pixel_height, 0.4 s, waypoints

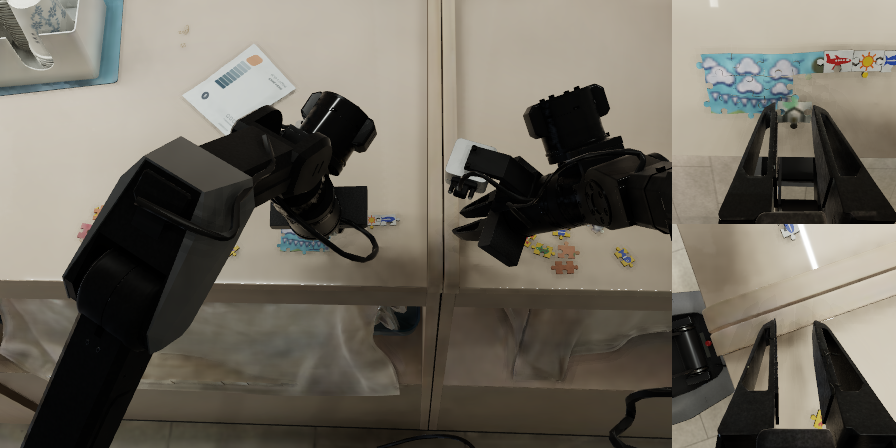R 80 807 397, -60 77 24, 37 0 93, 19. L -80 823 405, 2 98 20, 100 -1 -3, 19. Camera 862, -8 89 44, 100 8 0

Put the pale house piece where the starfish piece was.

R467222055500500500501 L334237024500500501496
